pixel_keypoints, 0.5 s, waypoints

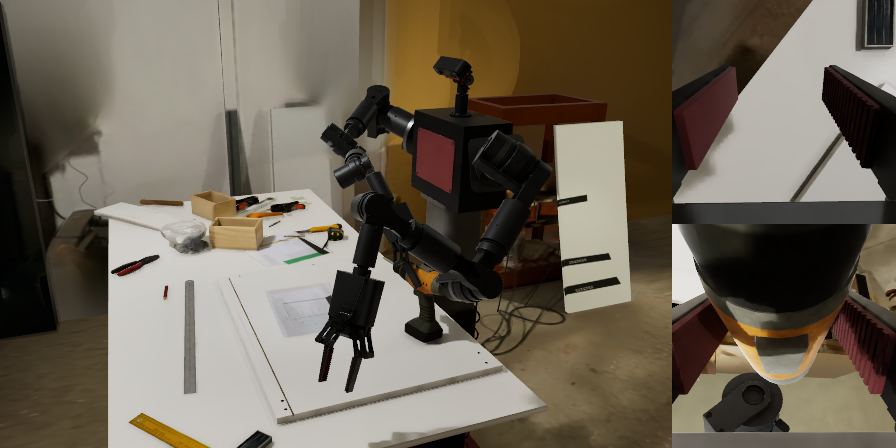R 237 147 1545, 42 87 -25, 79 -21 57, 58. L 1 315 1187, -23 97 -2, -84 -19 51, 54. Camera 851, 0 -94 -34

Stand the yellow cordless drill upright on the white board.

R571524499586586506596581491 L514647500484724501517744499
